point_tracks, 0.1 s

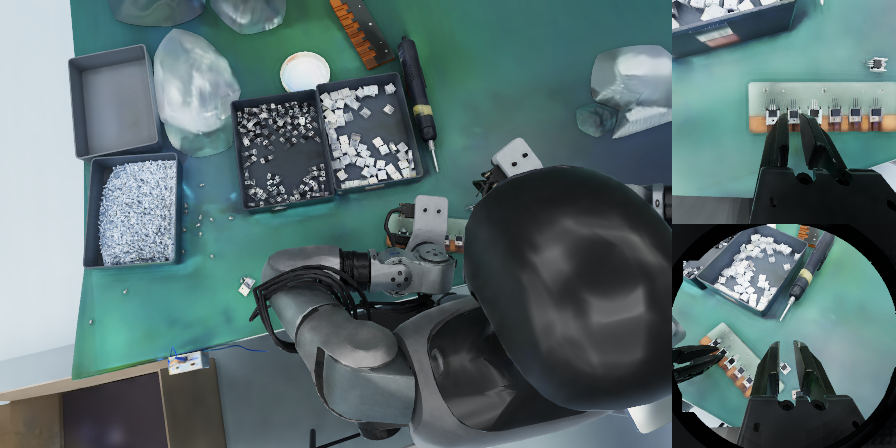R 240 -71 702, -43 -35 83, 78 -60 16, 15. L 144 24 753, 8 -25 96, 99 11 -6, 13. Camera 756, 0 -27 -96
0: (544.6, 203.1, 0.602)
1: (475.4, 186.8, 0.700)
2: (490.9, 174.4, 0.705)
10: (426.7, 260.6, 0.637)
11: (427.7, 238.7, 0.752)
12: (409.0, 236.7, 0.754)

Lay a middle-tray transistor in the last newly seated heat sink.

0: (544.7, 203.2, 0.602)
1: (475.6, 186.8, 0.700)
2: (490.7, 174.6, 0.705)
10: (426.6, 260.7, 0.637)
11: (430.8, 239.0, 0.752)
12: (405.7, 236.3, 0.754)
